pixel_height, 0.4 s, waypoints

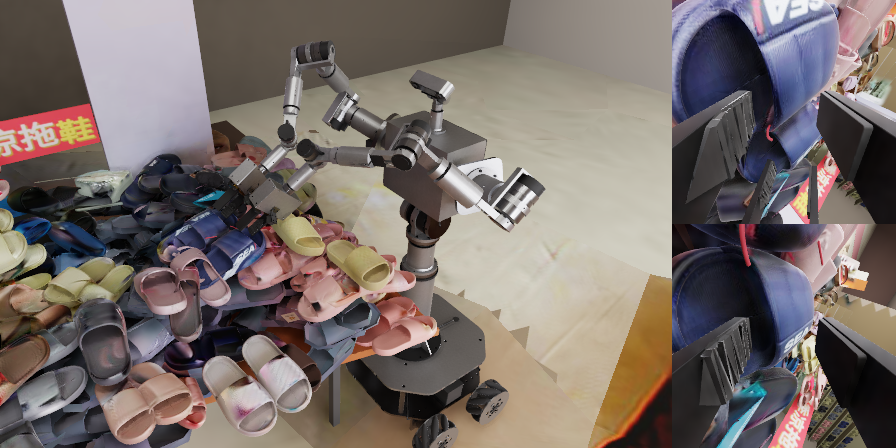R -346 853 1326, -68 51 -52, -19 -81 -55, 49. L -261 868 1251, -73 65 -21, -46 -69 -56, 48. Camera 1197, 0 56 83, 100 0 0

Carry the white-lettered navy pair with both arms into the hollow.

R221212337500501500499 L245230322499500501499
